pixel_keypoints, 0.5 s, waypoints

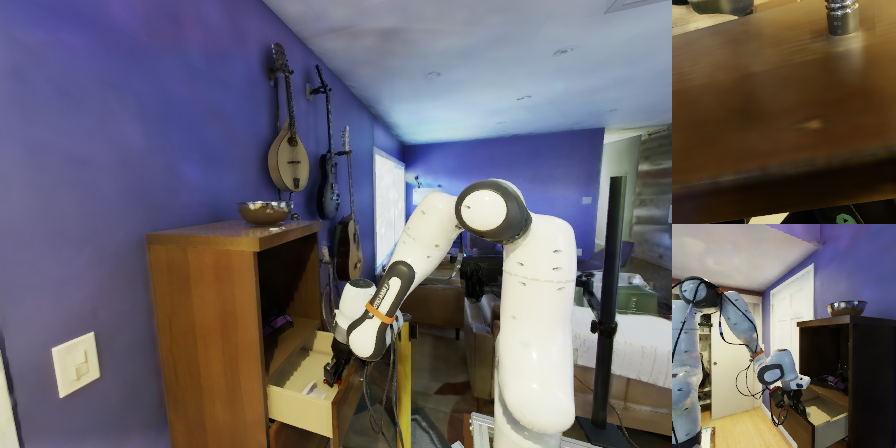R -4 481 841, -22 93 30, -57 12 -81, 38. Camera 702, -4 -99 -12

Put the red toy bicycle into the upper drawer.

R505683504503718514488738497
